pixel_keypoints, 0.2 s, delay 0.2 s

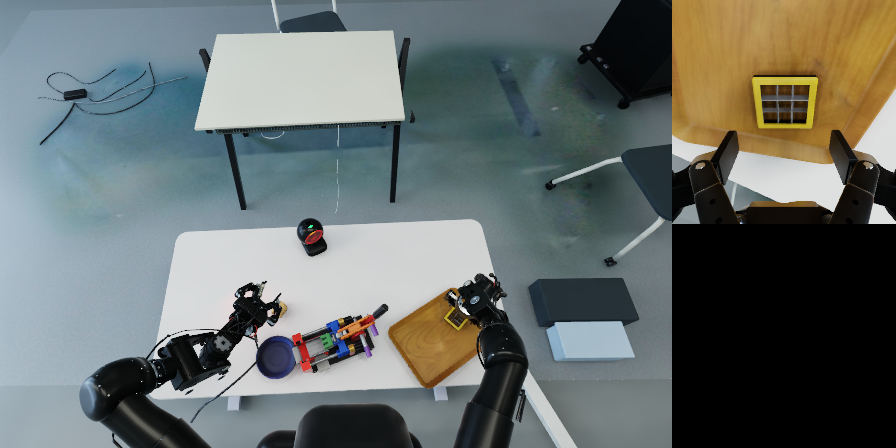R 418 296 1245, 14 39 91, -70 -61 37, 81. L -192 196 1102, 32 -39 86, 76 64 0, 52. Camera 1292, -2 -49 -87

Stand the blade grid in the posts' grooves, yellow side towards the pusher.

R629625527636651524610618526 L414635500446612500425586500
